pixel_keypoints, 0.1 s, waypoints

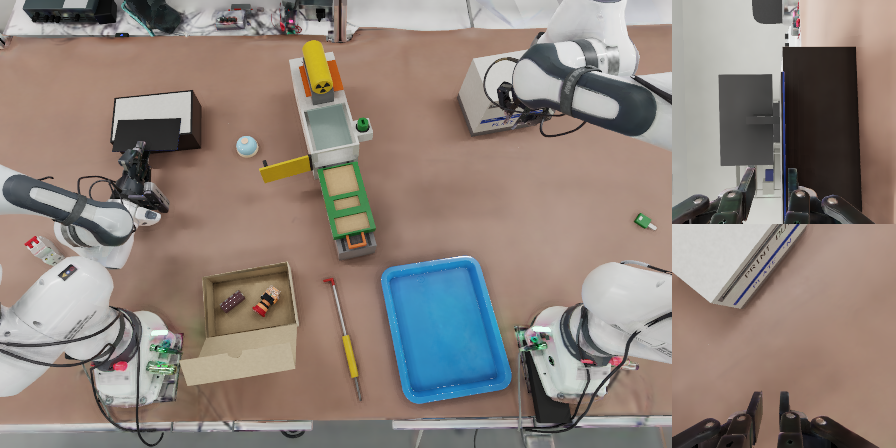R 416 -241 939, 1 35 94, 79 57 -22, 15. L -540 -209 1115, 8 -91 40, 1 40 92, 26. Camera 1053, -1 -35 -94

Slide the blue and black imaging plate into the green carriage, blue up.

R698297500669344499680353501 L298440511314392510307378510
